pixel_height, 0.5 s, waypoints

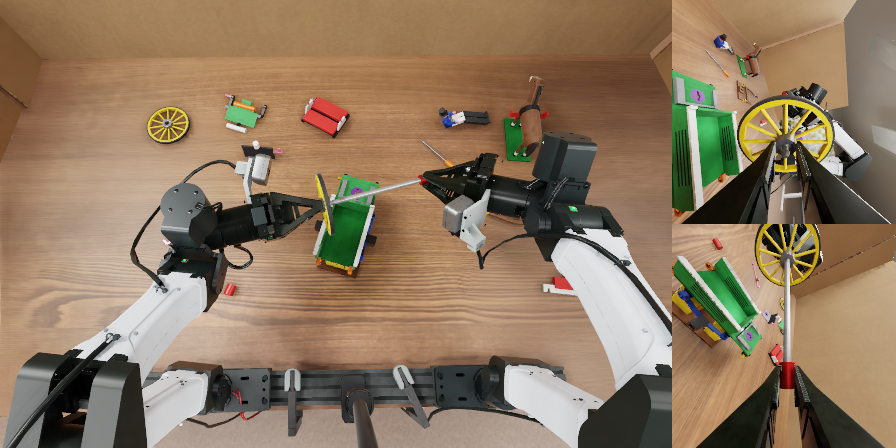R 151 563 266, -87 32 38, -11 -87 49, 16. L -36 559 218, 97 3 25, 10 -97 -24, 23. Camera 791, 0 95 32, 100 0 0

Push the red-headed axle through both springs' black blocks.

R431181228500500500484 L323204230500499500477
